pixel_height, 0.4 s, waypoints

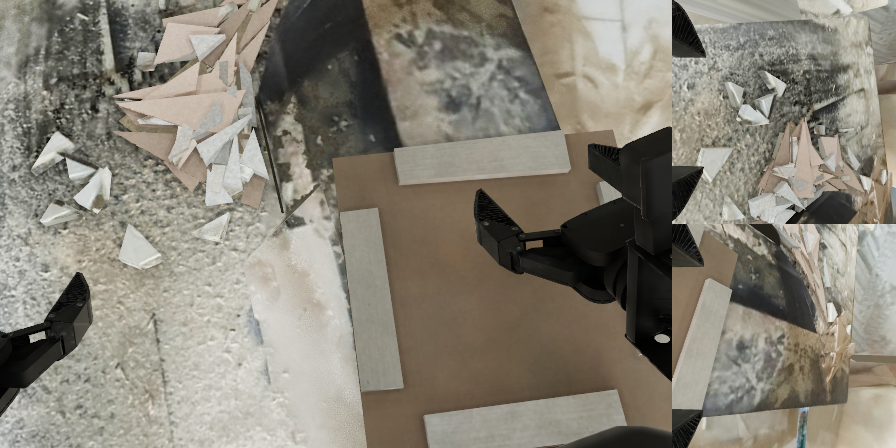R 177 622 269, -34 57 75, 92 2 40, 108. L -271 644 172, 8 66 75, 99 -1 -10, 89. Camera 739, 0 95 33, 100 0 0

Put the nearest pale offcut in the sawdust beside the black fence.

L080255095499501499491
